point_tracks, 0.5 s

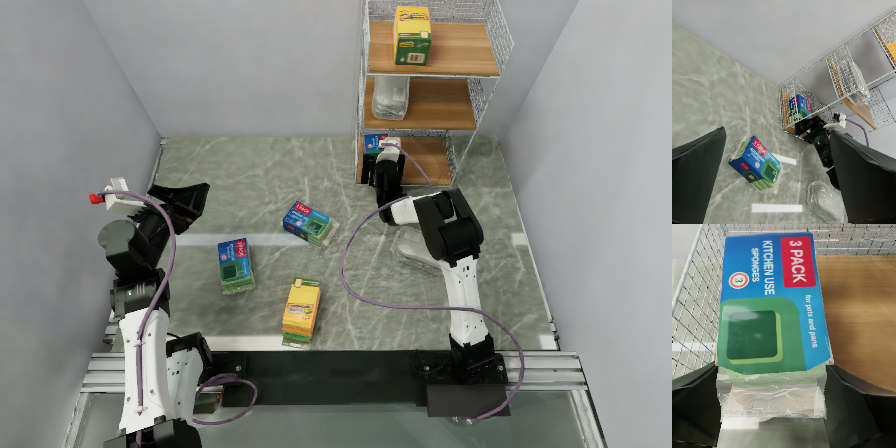R 132 -175 1175, -1 -71 70, 100 1 3, 66. L -302 -60 805, 14 -84 53, 68 -30 -67, 85. Camera 974, 1 -51 -86
0: (383.1, 192.2, 1.091)
1: (365.3, 166.3, 1.174)
2: (393.3, 166.6, 1.176)
10: (169.9, 245.1, 0.742)
11: (202.3, 185.9, 0.770)
12: (180.7, 203.7, 0.840)

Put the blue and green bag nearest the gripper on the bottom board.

0: (383.1, 189.7, 1.115)
1: (363.0, 166.2, 1.202)
2: (394.1, 165.3, 1.203)
10: (170.0, 245.1, 0.742)
11: (202.3, 185.9, 0.770)
12: (180.7, 203.7, 0.840)
